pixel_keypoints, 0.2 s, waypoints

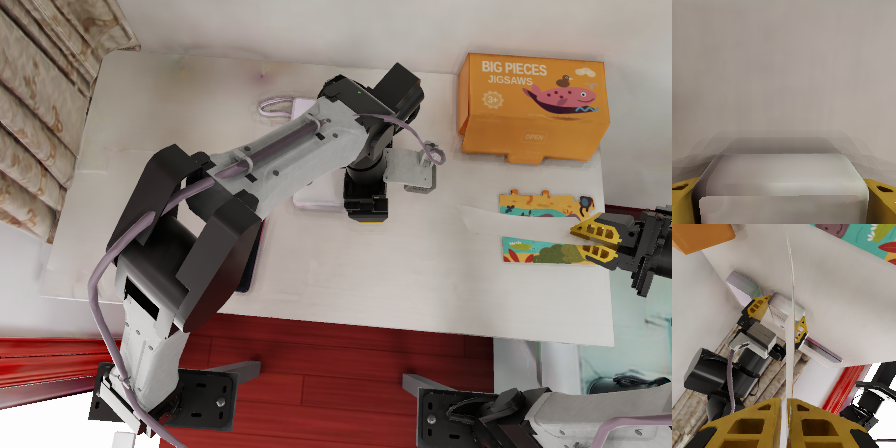R 321 11 572, -76 -25 60, -7 95 32, 2. L 63 -60 716, 21 28 94, -6 96 -27, 74. Camera 698, 0 -26 -97

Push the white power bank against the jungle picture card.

R855553498744504501741522498 L515403492527483498528412492
